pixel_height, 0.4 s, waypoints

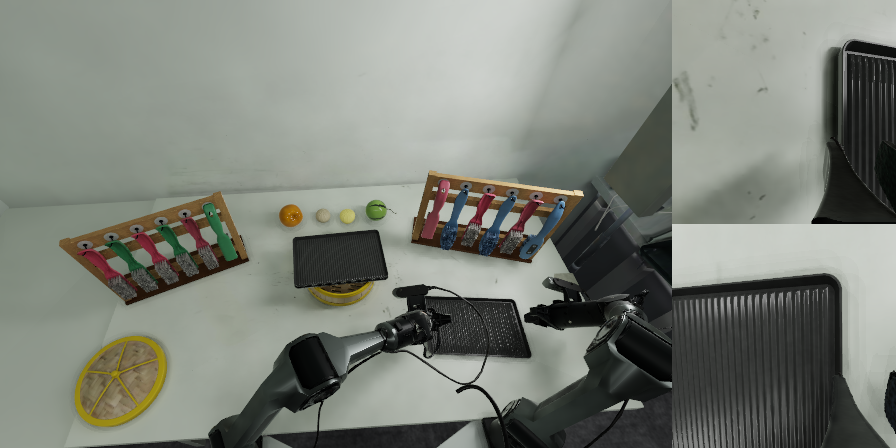R 515 885 361, -32 90 29, 93 36 -6, 23. L 219 882 362, 31 85 43, 94 -33 -5, 23. Camera 926, -2 79 62, 100 2 0

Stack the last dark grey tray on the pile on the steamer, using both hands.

R520320011499500501501 L427317013500500499501
